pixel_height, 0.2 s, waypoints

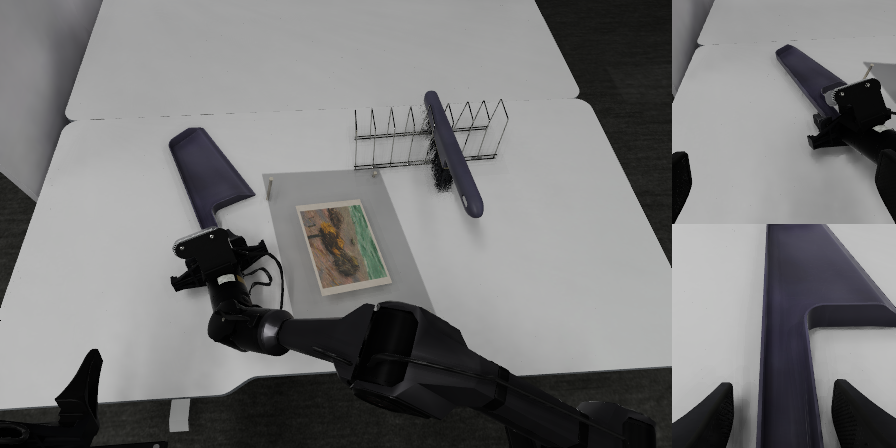R -221 676 343, -37 45 81, 91 0 42, 53. L -298 428 81, -6 43 90, 100 6 4, 101. Camera 701, 0 87 49, 100 0 0

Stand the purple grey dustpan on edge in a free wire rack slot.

R215244017500499502460 L035366273
